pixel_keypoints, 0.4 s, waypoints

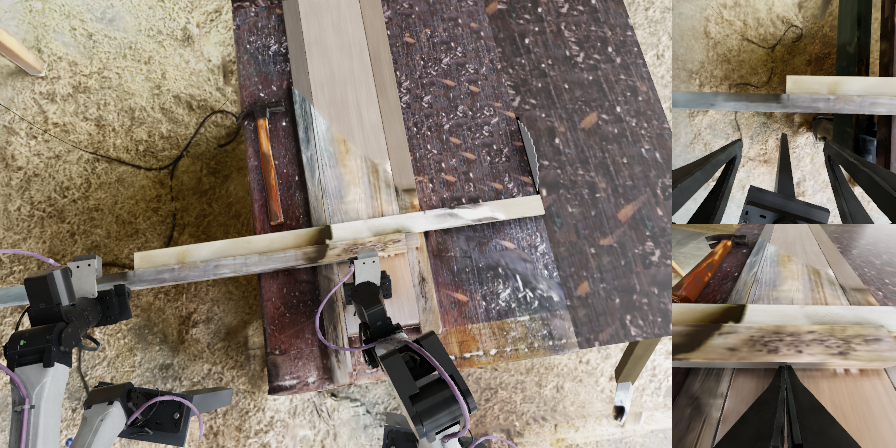R 58 89 1131, -12 -66 74, 99 -16 2, 0. L -454 143 981, -5 -16 99, 99 -15 3, 80. Camera 1137, -1 -28 -96

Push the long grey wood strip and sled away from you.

R540634412514579430548572432 L244639500298602500244614500
